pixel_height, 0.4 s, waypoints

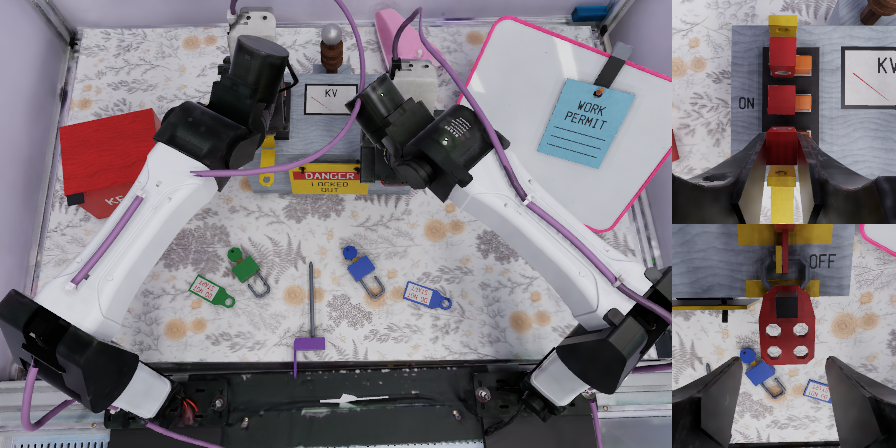R 90 674 311, 1 84 54, 100 0 -1, 61. L -106 647 397, 1 64 77, 100 0 0, 18. Camera 893, 0 95 31, 100 0 0

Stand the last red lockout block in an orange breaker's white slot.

R396165220500499500501 L265113230498501500486
